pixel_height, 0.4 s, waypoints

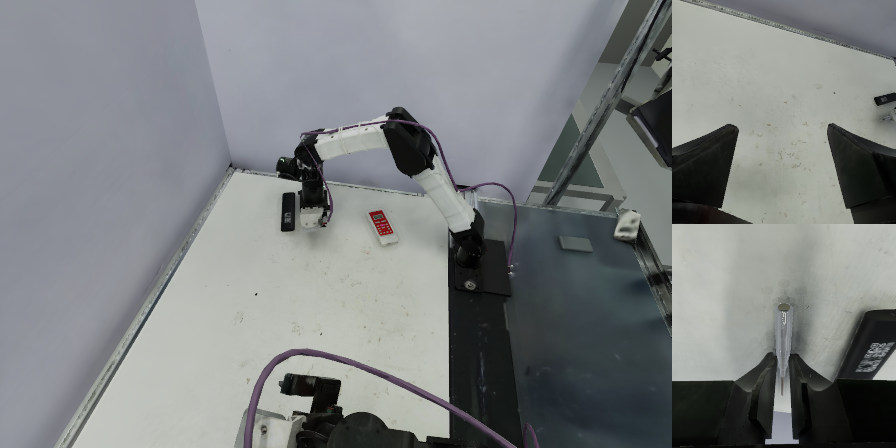R -56 807 790, 2 100 -10, -100 1 -6, 11. L -73 528 146, -85 36 38, 22 -41 88, 90. Camera 826, 1 73 68, 100 -1 0

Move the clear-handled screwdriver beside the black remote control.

R316216017499501499489 L275425299
